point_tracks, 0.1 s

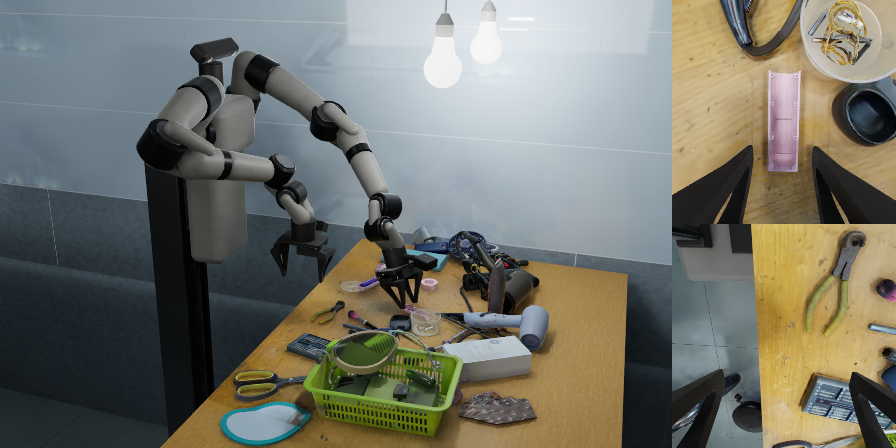R -76 116 1743, -2 94 34, 94 14 -31, 89. L 172 185 1812, 27 96 8, -70 25 -67, 43. Camera 823, 0 -94 -34
0: (303.3, 225.4, 1.702)
1: (281.1, 270.6, 1.760)
2: (325.0, 278.2, 1.726)
10: (394.7, 253.2, 1.802)
11: (399.3, 305.4, 1.791)
12: (416.0, 297.1, 1.833)

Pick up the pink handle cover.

10: (394.1, 255.8, 1.804)
11: (398.7, 308.0, 1.793)
12: (415.5, 299.6, 1.835)
